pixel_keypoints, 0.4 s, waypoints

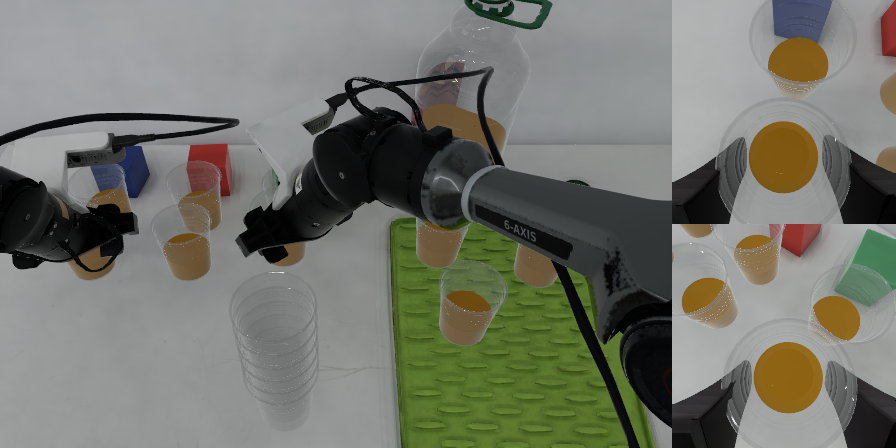R -55 8 613, -36 27 89, 77 -45 44, 57. L -283 23 634, -10 19 98, 98 -14 13, 57. Camera 511, 0 -70 -71

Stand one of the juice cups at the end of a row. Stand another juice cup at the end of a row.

R484473521422542520475497515 L209504504285526503218540504
